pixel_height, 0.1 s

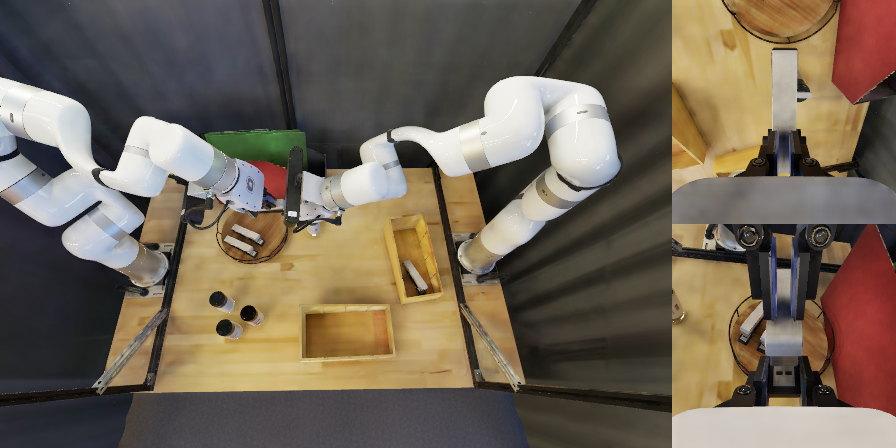R -128 725 388, -70 70 15, 3 -18 98, 23. L -169 673 379, 36 92 15, 3 -18 98, 9. Camera 1002, 0 90 43, 100 0 0

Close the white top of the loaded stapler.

R288209279500500501477 L269203326500500501501
